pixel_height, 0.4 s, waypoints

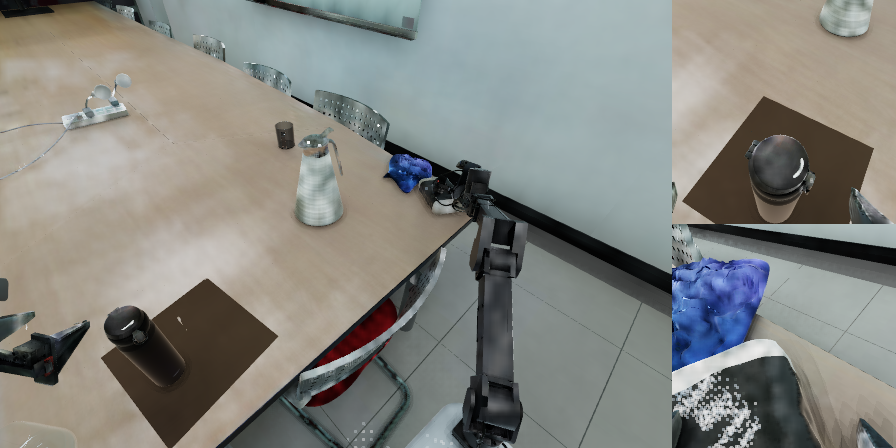R 393 655 873, -5 42 91, 93 34 -10, 86. L -385 385 212, 16 51 84, 98 -2 -17, 86. Camera 696, 0 69 73, 100 0 0

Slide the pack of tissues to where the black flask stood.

R443195027502495499501 L052324310500500500501
